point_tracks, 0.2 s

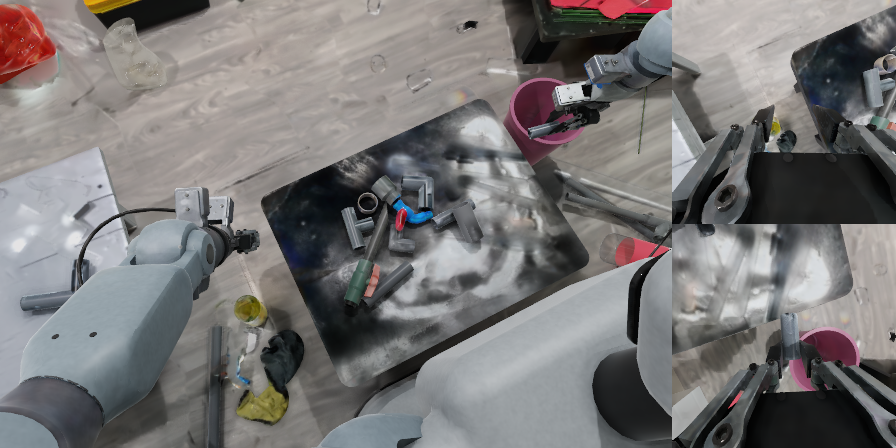R 469 -211 982, -22 27 94, -17 -96 24, 24. L -181 28 862, 9 -4 100, 99 -6 -9, 53. Camera 1215, 0 -31 -95
0: (591.2, 98.5, 0.869)
1: (553.0, 136.8, 0.976)
2: (547.3, 118.7, 0.987)
10: (220.5, 243.7, 0.742)
11: (260.5, 237.3, 0.858)
12: (223.5, 239.6, 0.865)

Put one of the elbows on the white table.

0: (595.4, 86.2, 0.881)
1: (557.0, 122.1, 0.991)
2: (554.0, 108.7, 0.998)
10: (243.7, 238.6, 0.745)
11: (281.2, 233.2, 0.861)
12: (243.6, 235.1, 0.868)
